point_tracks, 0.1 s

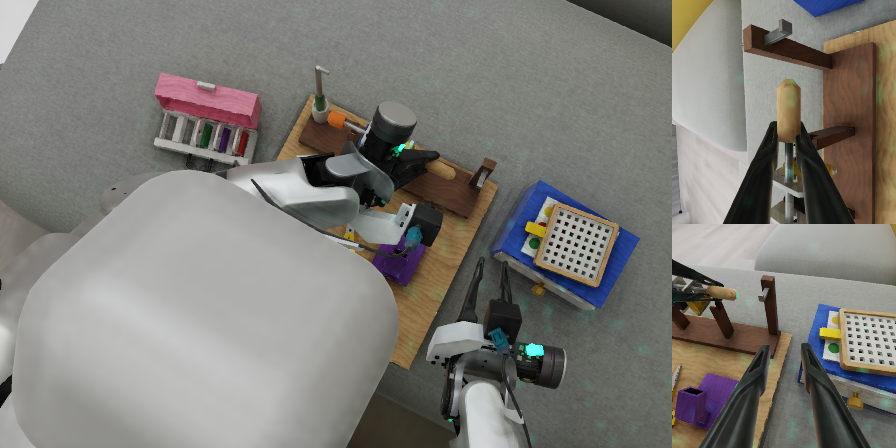R 164 50 872, 19 -87 45, 98 20 -3, 21. L 102 -65 921, 72 -22 65, -31 74 60, 12. Camera 1007, 0 -16 -99
0: (480.0, 382.1, 0.819)
1: (474.0, 267.9, 0.873)
2: (512.8, 275.9, 0.872)
10: (351.0, 185.6, 0.842)
11: (423.0, 175.9, 0.930)
12: (434.1, 153.1, 0.911)

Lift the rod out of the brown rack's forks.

0: (485.6, 383.5, 0.835)
1: (451.1, 270.6, 0.879)
2: (495.9, 268.3, 0.878)
10: (330.9, 190.9, 0.812)
11: (411.8, 180.8, 0.895)
12: (419.5, 166.7, 0.883)
